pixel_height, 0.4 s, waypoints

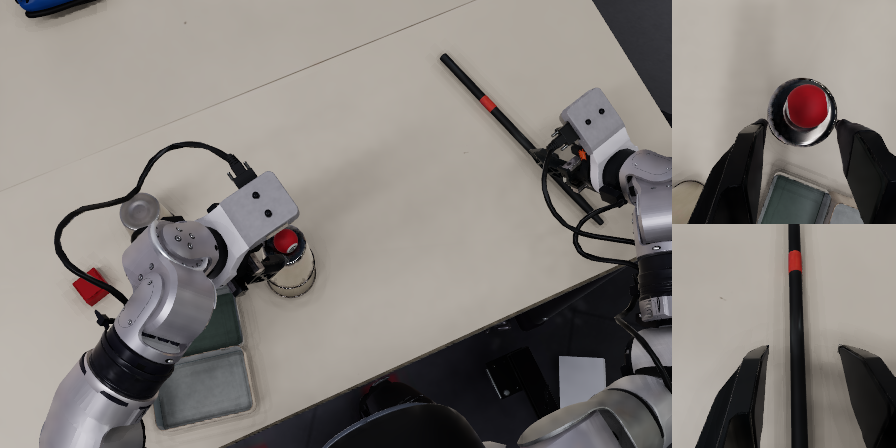R 258 888 370, -48 67 57, 78 2 63, 40. L -69 783 216, 46 83 31, 57 -1 -82, 39. Camera 939, 0 96 29, 100 0 0

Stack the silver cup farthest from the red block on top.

R551144051500500500499 L229253156500503498540
